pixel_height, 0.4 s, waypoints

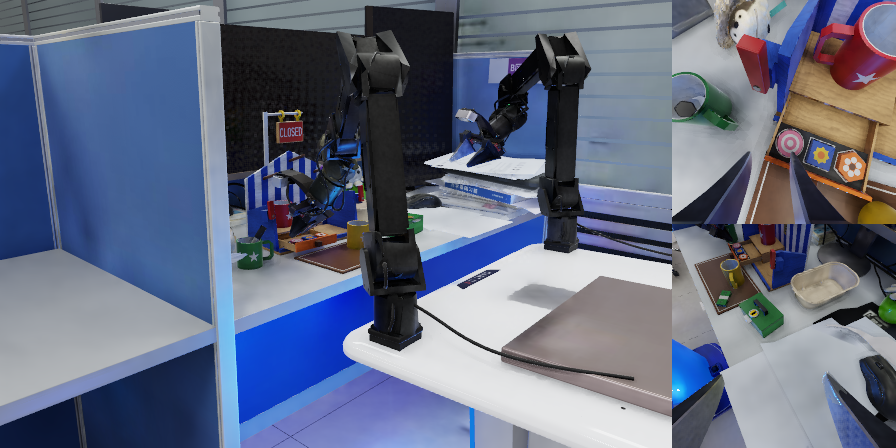R 321 197 1425, -76 62 -19, -25 -1 97, 87. L -78 305 1134, -51 81 27, 48 0 88, 34. Camera 365, 0 25 97, 100 0 0

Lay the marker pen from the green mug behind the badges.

R462161167500500500501 L291230071512546529499
